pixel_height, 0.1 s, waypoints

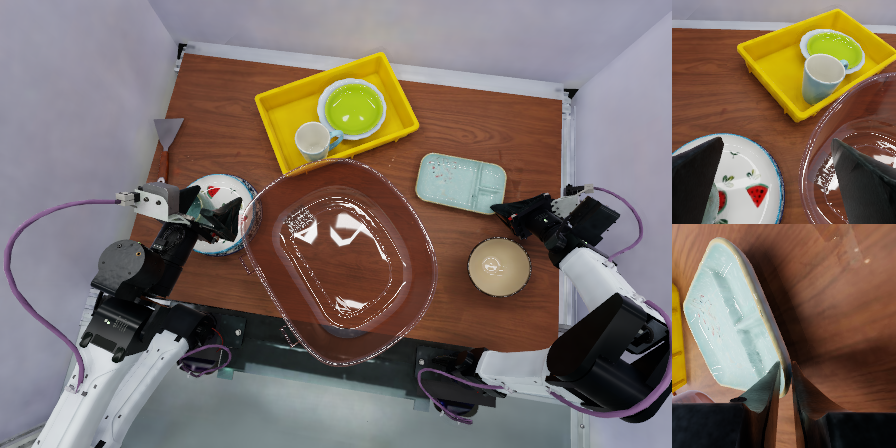R 394 761 200, -18 68 71, 53 68 -51, 7. L -237 557 174, 30 18 94, 95 -12 -28, 87. Camera 794, -2 98 21, 100 2 0

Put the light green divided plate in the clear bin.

R515197102508498500493 L216196237
